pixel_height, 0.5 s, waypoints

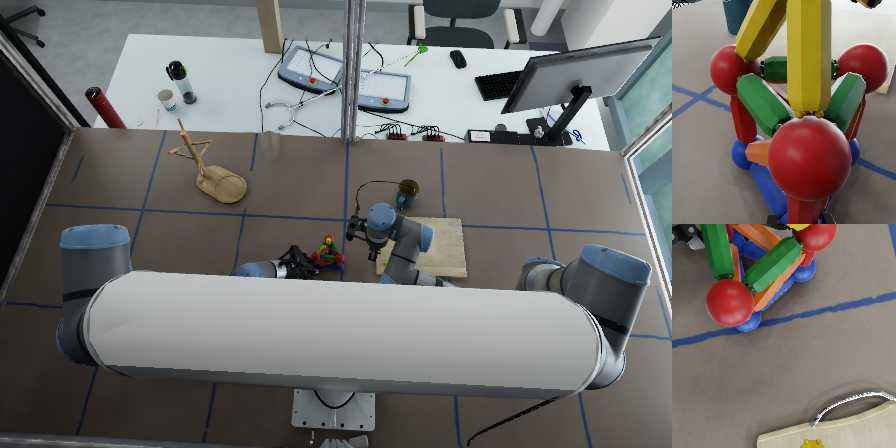R 146 1363 563, 4 100 7, 28 -8 96, 16. L -63 1468 545, 68 64 36, 46 0 -89, 34. Camera 1489, 1 90 44, 100 -1 0

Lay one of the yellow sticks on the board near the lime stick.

R408255059484474455484 L316265019500500500466
